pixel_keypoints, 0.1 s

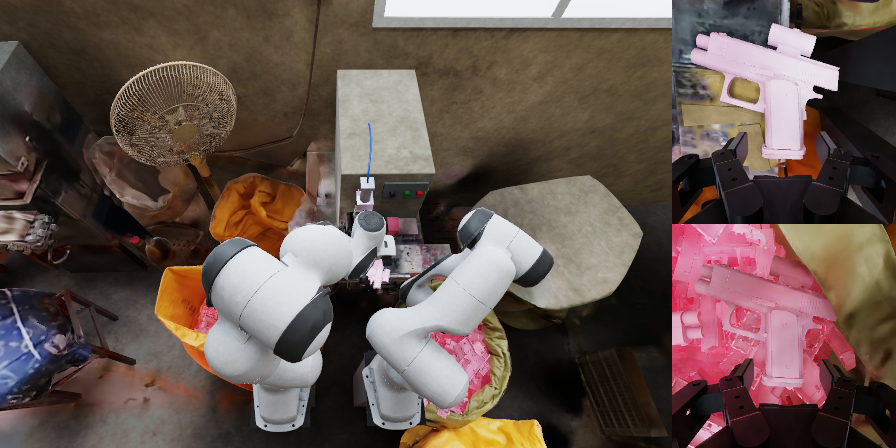R 367 379 1380, -5 54 84, -88 -42 22, 60. L 79 148 1162, -3 47 88, 4 88 -47, 62. Camera 1146, 2 -48 -88

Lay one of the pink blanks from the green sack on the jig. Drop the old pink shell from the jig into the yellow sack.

R601632517602655515582639516 L527549517525588514523553515
